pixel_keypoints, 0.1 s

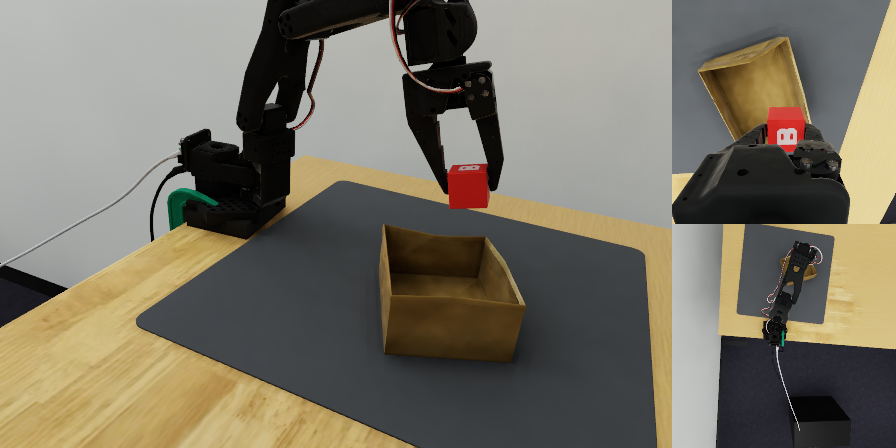R 105 -38 419, 15 95 28, 93 -4 -36, 28. Camera 275, 5 -90 -44

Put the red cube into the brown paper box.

R615224496609457493634456517
